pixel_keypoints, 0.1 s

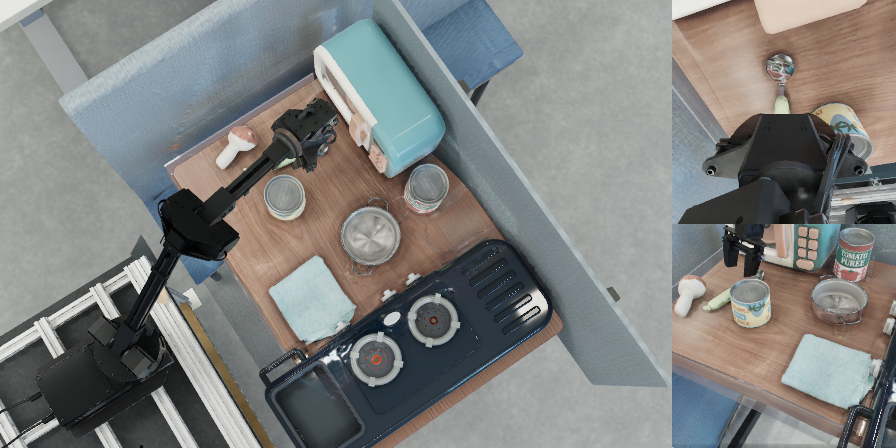R -67 -121 1458, -29 26 92, 32 93 -16, 40. Camera 1475, 0 -17 -99

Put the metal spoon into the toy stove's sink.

R480350503455367503466413503
